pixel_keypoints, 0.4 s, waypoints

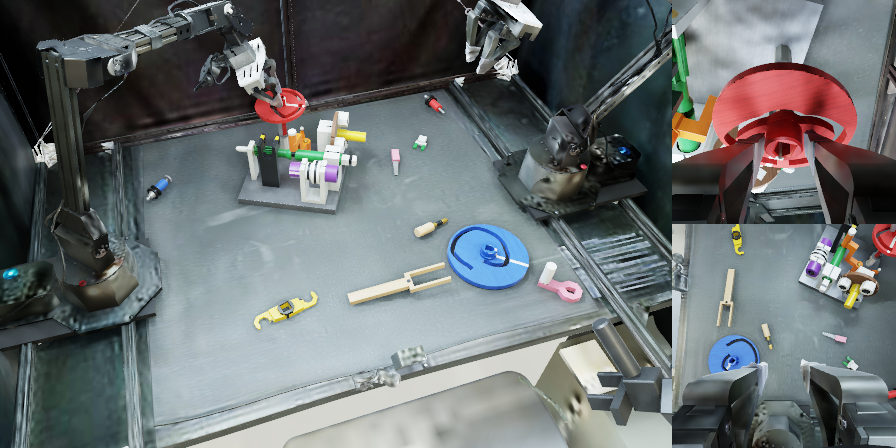R 237 -274 937, -36 71 61, -29 -71 64, 29. L -125 -271 1196, 39 58 71, -8 -75 66, 28. Camera 864, 0 -67 -74

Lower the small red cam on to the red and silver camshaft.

R679157500 L415249501442307500443324504
